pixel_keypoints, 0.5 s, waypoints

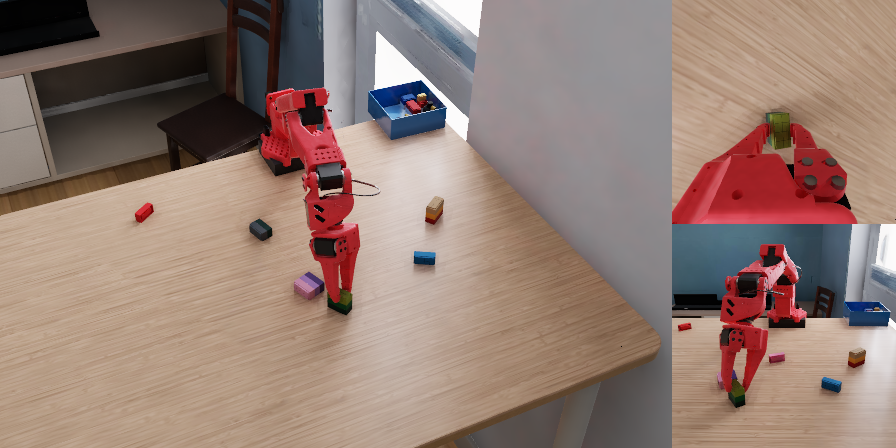R 4 92 1173, 10 97 22, -57 24 -78, 18. Camera 857, 0 -77 -64

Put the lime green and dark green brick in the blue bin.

R499444489512570484504577497
